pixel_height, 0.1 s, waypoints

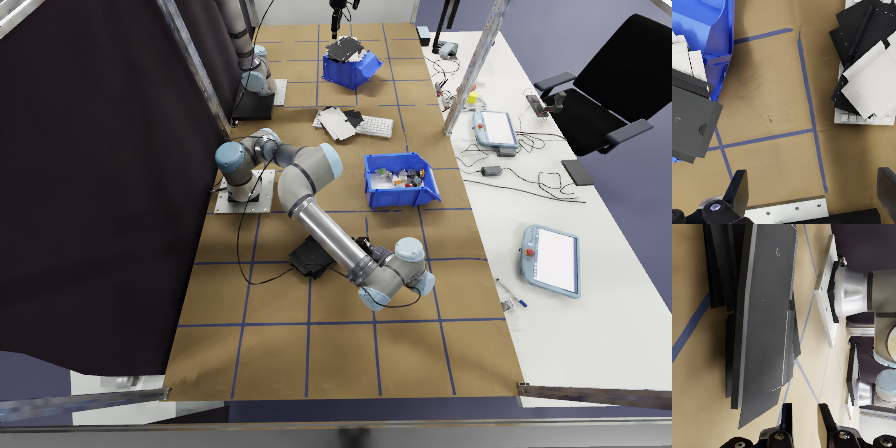R 54 909 436, -66 39 64, -28 -92 27, 20. L -8 649 1391, -9 100 3, -16 2 -99, 87. Camera 1018, -1 87 49, 100 1 0

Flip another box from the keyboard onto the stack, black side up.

R354250089489511491480
